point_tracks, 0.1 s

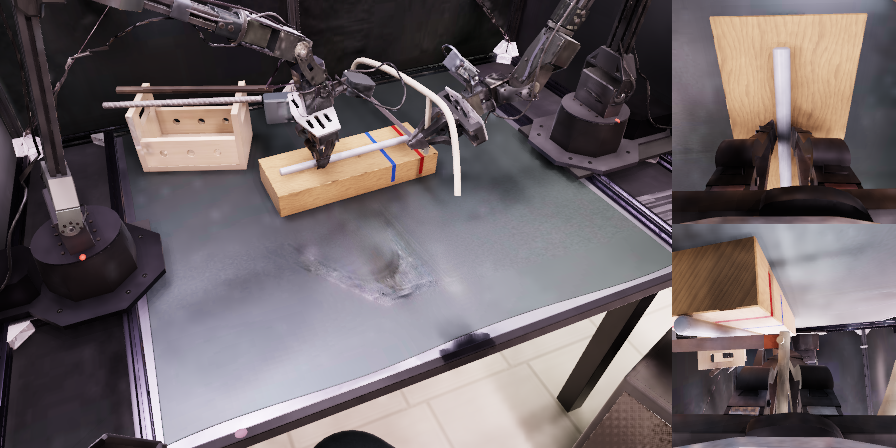R 140 -148 897, -89 45 6, 25 60 -76, 1. L -29 -118 911, 14 69 71, -38 -63 68, 13. Camera 596, -1 -73 -68
0: (474.2, 111.4, 0.889)
1: (411.5, 139.2, 0.905)
2: (415.8, 144.9, 0.889)
10: (308.4, 102.9, 0.825)
11: (316.8, 154.6, 0.922)
12: (323.3, 164.3, 0.899)

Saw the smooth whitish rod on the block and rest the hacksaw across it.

0: (473.2, 110.9, 0.889)
1: (410.6, 138.6, 0.904)
2: (414.6, 143.9, 0.889)
10: (308.5, 102.5, 0.829)
11: (318.6, 155.7, 0.921)
12: (322.6, 161.5, 0.908)
